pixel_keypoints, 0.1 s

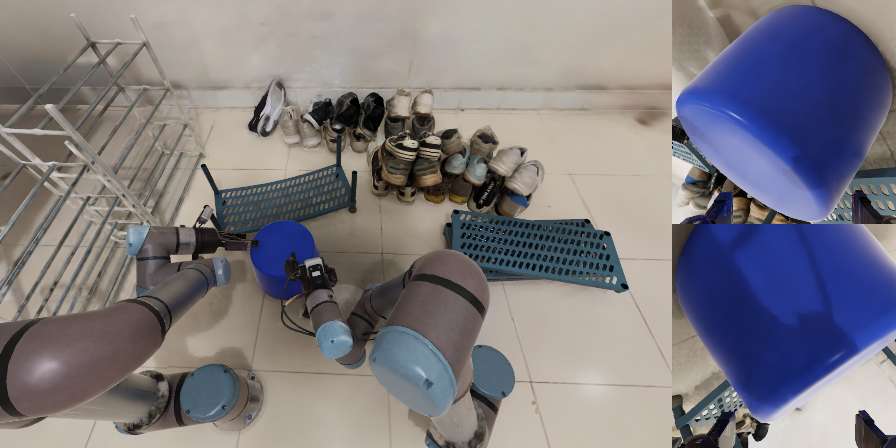R -90 98 928, -29 -55 79, -85 -23 -47, 88. L -260 50 960, 78 2 63, -62 -18 77, 88. Camera 1000, -2 -56 -83

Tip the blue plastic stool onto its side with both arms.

R476588528483552525451543526 L387531522418524520432536522
